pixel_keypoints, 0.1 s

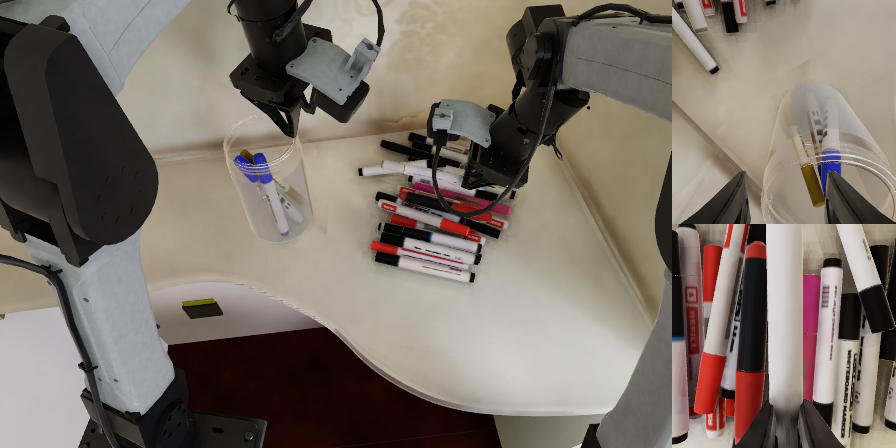R 187 -63 657, -27 42 87, 28 -83 49, 13. L -44 -128 558, 15 54 83, -52 76 -40, 39. Camera 600, -6 -55 -83

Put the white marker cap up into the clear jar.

R719323384651404420654384408 L439184486478349473507288465
